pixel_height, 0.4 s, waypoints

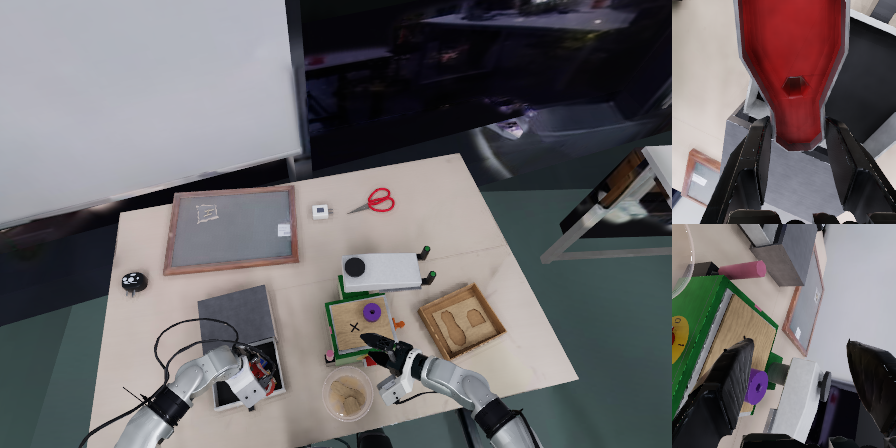R 79 873 196, -79 43 44, -32 -90 31, 64. L -191 954 175, 15 97 17, -80 22 -56, 34. Camera 1067, 1 87 50, 100 -1 0

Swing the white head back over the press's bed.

R370348191411547548499 L233362087507534523484
